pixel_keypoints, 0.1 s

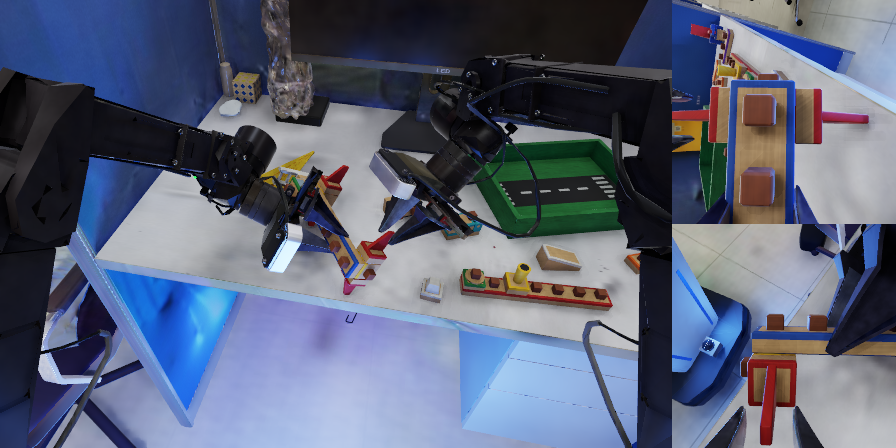R 77 12 586, -63 71 31, -41 -65 64, 27. L 1 23 626, 88 45 18, -48 74 48, 31. Camera 536, 3 -71 -71

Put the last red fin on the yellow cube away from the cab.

R642395463588515468568478473 L428468500497530488504515512
